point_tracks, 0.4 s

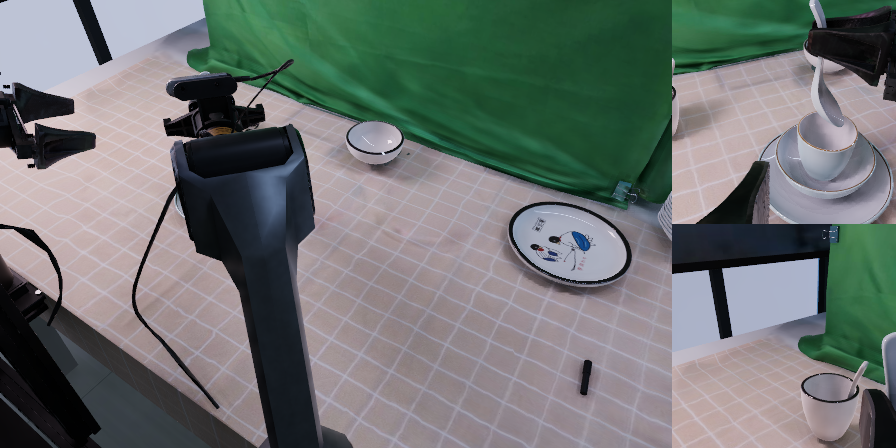R -197 -199 789, -30 -67 68, 96 -20 22, 14. L -356 -138 691, 78 -15 60, 57 57 -59, 95. Camera 604, 0 -73 -69
0: (219.9, 138.9, 0.707)
1: (197.7, 97.0, 0.785)
2: (220.1, 93.9, 0.793)
10: (-34.2, 125.3, 0.619)
11: (85.5, 142.5, 0.657)
12: (63.2, 103.8, 0.726)

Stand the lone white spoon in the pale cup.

0: (224.1, 160.4, 0.739)
1: (206.6, 119.5, 0.820)
2: (219.1, 117.6, 0.825)
10: (-34.1, 125.3, 0.619)
11: (85.6, 142.5, 0.657)
12: (63.3, 103.8, 0.726)
